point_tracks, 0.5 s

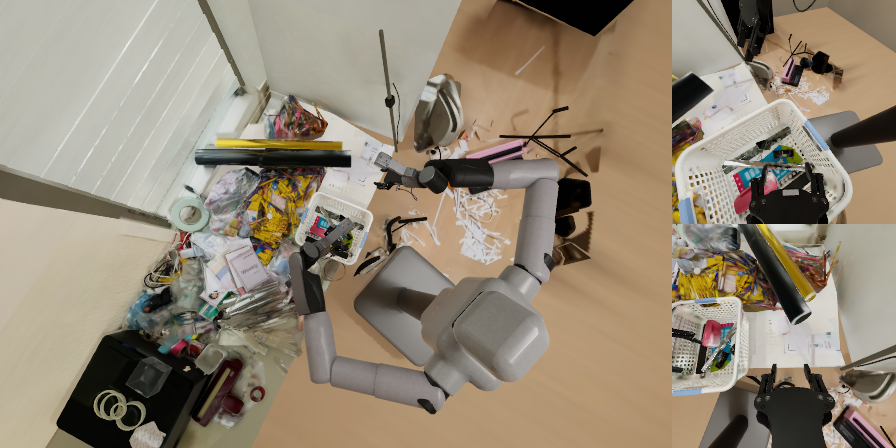R 167 -174 1263, -51 -14 85, 46 -88 13, 50. L 18 50 1298, 44 -20 87, 61 79 -12, 70. Camera 1406, 0 -14 -99
0: (402.6, 178.0, 1.161)
1: (376.7, 185.3, 1.258)
2: (384.9, 169.3, 1.268)
10: (326.0, 245.2, 1.193)
11: (347.8, 246.5, 1.292)
12: (333.5, 227.9, 1.303)

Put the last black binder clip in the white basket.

0: (402.6, 178.0, 1.161)
1: (376.7, 185.4, 1.258)
2: (384.9, 169.3, 1.268)
10: (310.6, 253.8, 1.100)
11: (338.4, 251.1, 1.190)
12: (322.8, 231.0, 1.200)
